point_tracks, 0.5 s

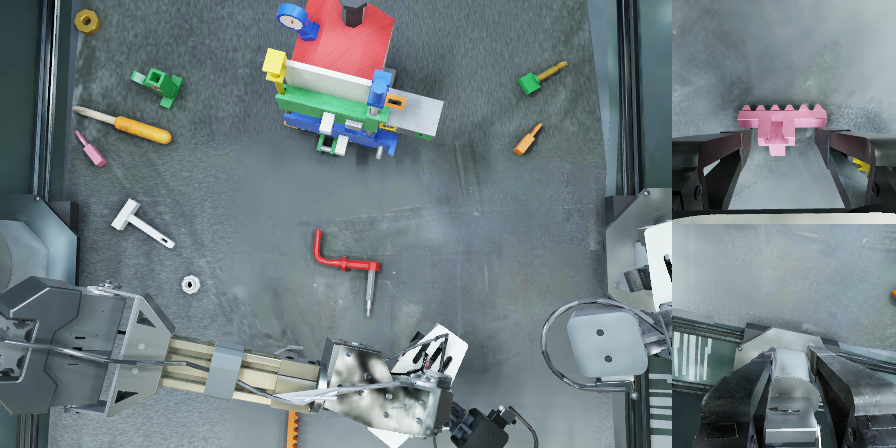R 295 77 493, 1 8 100, -26 -96 8, 23. L 103 201 681, 13 16 98, -59 81 -5, 47. Camera 719, -1 -8 -100
0: (721.8, 311.9, 0.374)
1: (636.5, 321.3, 0.492)
2: (623.1, 279.7, 0.495)
10: (412.3, 382.3, 0.564)
11: (396.3, 388.7, 0.679)
12: (424.3, 348.8, 0.683)

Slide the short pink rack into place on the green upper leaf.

0: (722.0, 312.1, 0.374)
1: (636.6, 321.5, 0.492)
2: (623.1, 279.4, 0.495)
10: (415.1, 383.8, 0.551)
11: (400.3, 391.1, 0.666)
12: (429.2, 350.0, 0.669)
